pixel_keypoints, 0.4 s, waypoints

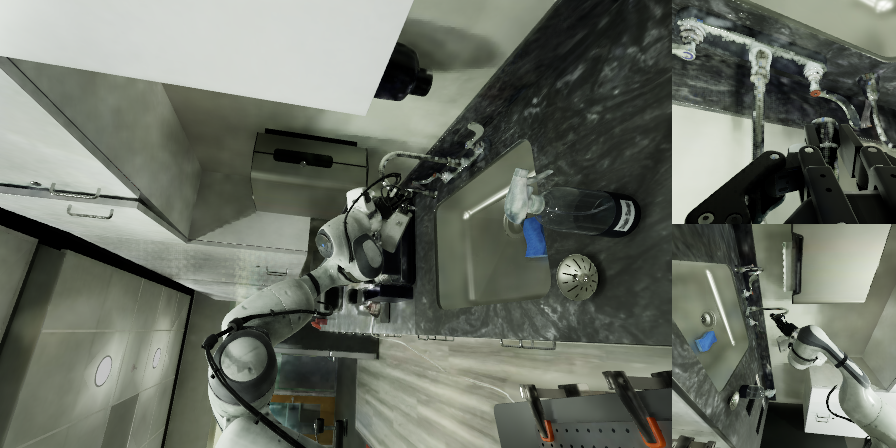R 212 -85 985, 70 -38 60, -19 71 68, 23. Camera 555, -98 -11 -14

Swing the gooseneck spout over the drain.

R547471479573445486571453471
